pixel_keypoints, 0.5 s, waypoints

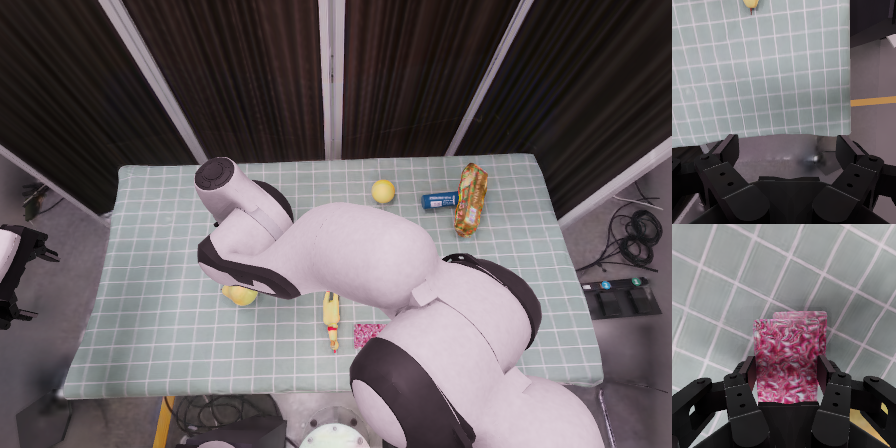R -197 48 902, 1 40 92, 47 81 -36, 52. L -479 101 593, 0 40 92, -9 91 -40, 85. Camera 889, 0 -41 -91

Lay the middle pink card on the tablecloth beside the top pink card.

R413495460420511463429541467 L145560501
